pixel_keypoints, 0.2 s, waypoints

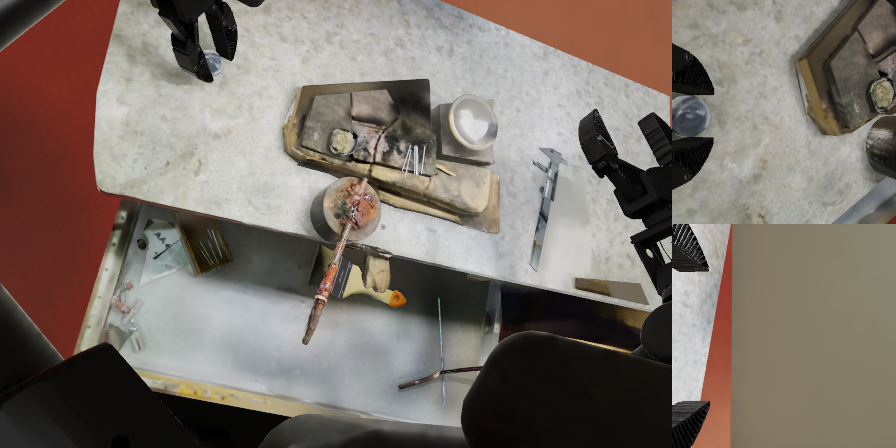R 386 -159 720, -21 -90 37, 91 -5 40, 105. L -171 -227 725, 3 44 90, -53 77 -36, 39. Camera 722, 37 -17 -91

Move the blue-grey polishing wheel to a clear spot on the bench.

L353155505368277507387245501
